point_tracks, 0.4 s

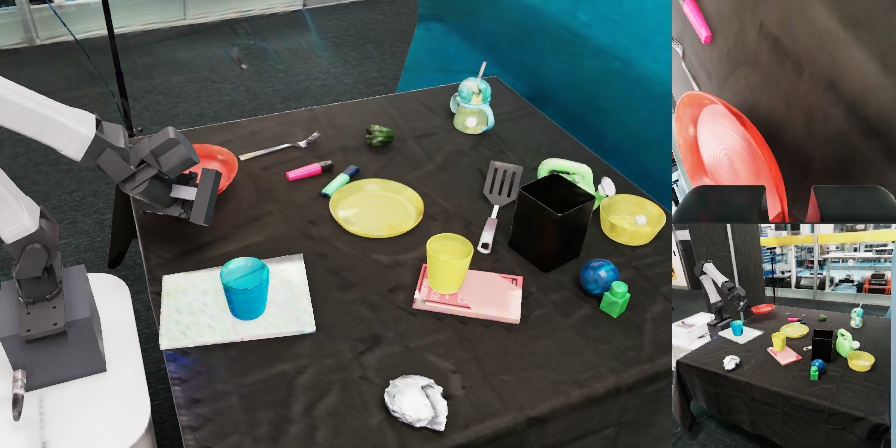R -307 -44 1249, 24 19 95, -20 97 -14, 3. Camera 805, 0 -79 -61
0: (133.6, 183.8, 1.135)
1: (169.4, 194.1, 1.251)
2: (166.4, 206.0, 1.248)

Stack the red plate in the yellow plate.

0: (165.3, 179.9, 1.127)
1: (198.9, 193.4, 1.242)
2: (195.4, 203.8, 1.239)
